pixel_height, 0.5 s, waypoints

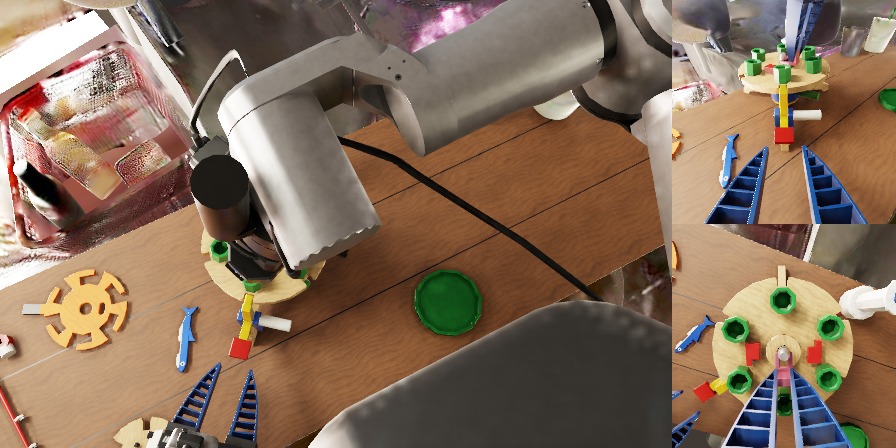R -66 620 212, -16 97 16, 67 -1 74, 11. L -117 673 72, 20 29 93, 98 0 -21, 33. Camera 878, 0 93 36, 100 0 0

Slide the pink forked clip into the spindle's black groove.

R272242258500500500489 L232380206501499499502
